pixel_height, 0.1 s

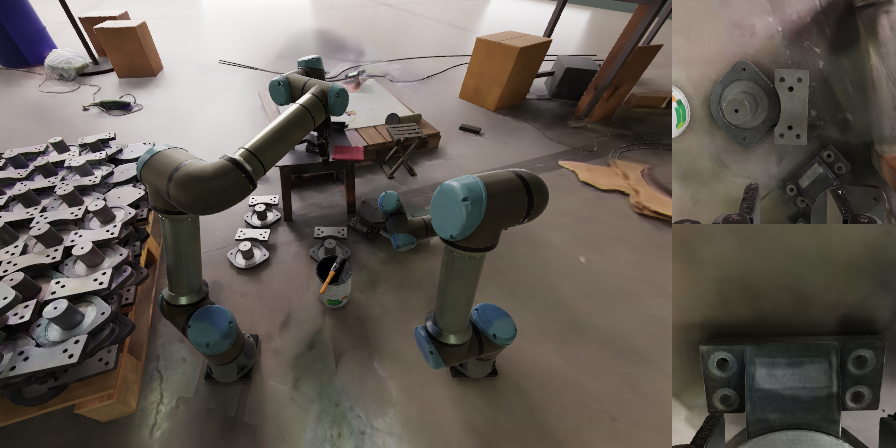R 285 864 841, 34 84 43, -78 -1 63, 88. L -34 553 884, 13 99 -10, 2 10 99, 42. Camera 954, 0 71 71, 100 0 0

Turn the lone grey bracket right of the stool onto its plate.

R402228088500500500500 L326159401500500500501
